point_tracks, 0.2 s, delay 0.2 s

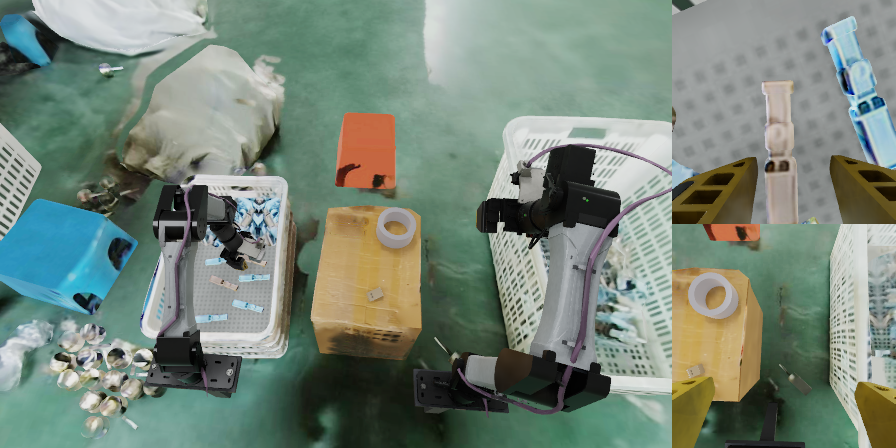R 352 -4 762, 2 8 100, 100 7 -2, 94. L -286 115 1234, 30 62 73, -34 78 -52, 47. Camera 1252, 1 -53 -85
0: (542.1, 216.1, 0.642)
1: (482.1, 220.0, 0.763)
2: (539.3, 224.0, 0.761)
10: (229.8, 237.6, 1.147)
11: (243.5, 267.9, 1.217)
12: (253.0, 250.9, 1.252)

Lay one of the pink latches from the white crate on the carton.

10: (230.1, 236.9, 1.153)
11: (244.2, 266.5, 1.225)
12: (253.4, 249.4, 1.259)
